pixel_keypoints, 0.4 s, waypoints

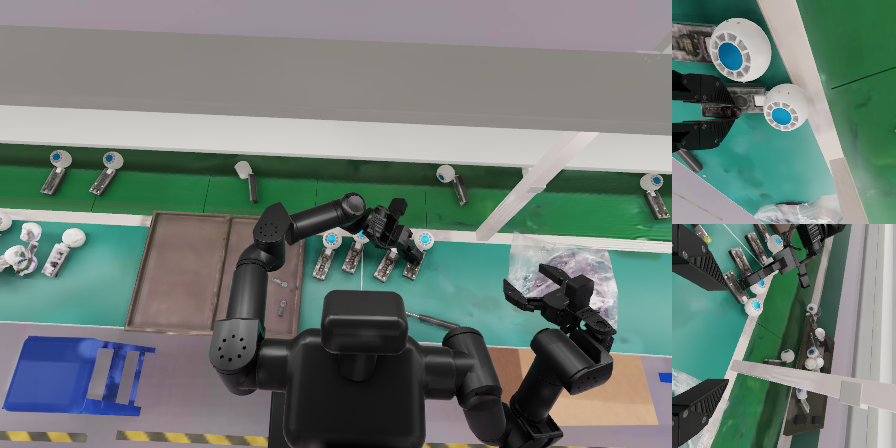R 488 128 1042, -32 -45 83, 93 -34 17, 108. L 261 118 1275, 53 55 65, 74 9 -67, 18. Camera 1276, 1 -39 -92

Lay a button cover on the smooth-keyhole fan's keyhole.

L563523503581553506574551499
